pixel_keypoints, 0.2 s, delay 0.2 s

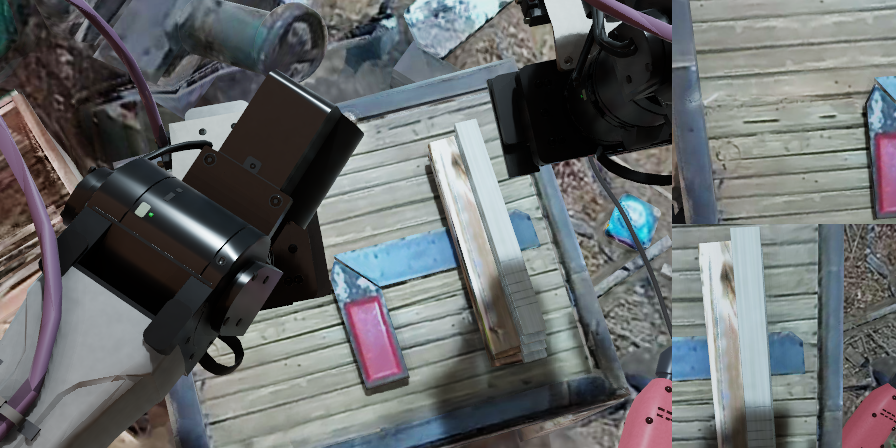R 167 -71 662, -6 8 99, 98 -20 8, 76. L -71 23 630, -5 1 100, 98 -18 5, 68. Camera 799, 0 -33 -95

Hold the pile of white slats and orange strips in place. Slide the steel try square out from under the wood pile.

R731308574623401559746362559 L468578571514555560405597555
